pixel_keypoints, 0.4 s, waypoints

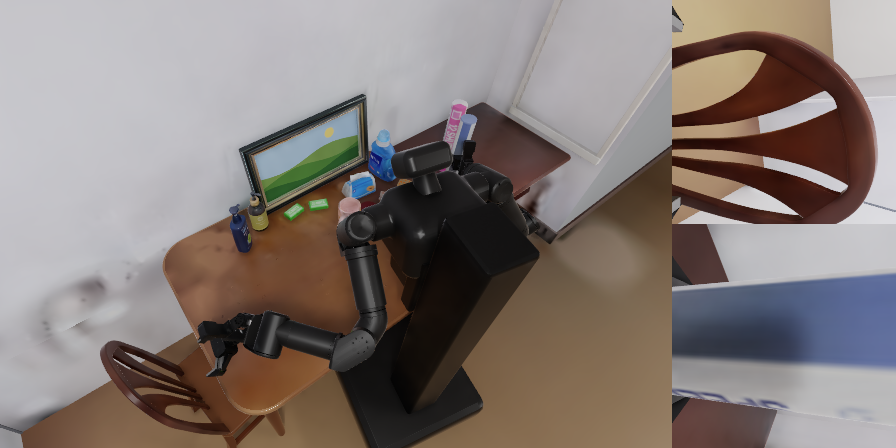R 563 -328 1810, 4 -59 81, 100 3 -3, 66. L -411 421 1197, -75 63 22, -43 -71 56, 107. Camera 1359, 0 -62 -78

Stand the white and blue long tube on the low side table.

R626412500615394499626394500 L393715494360729485377782490
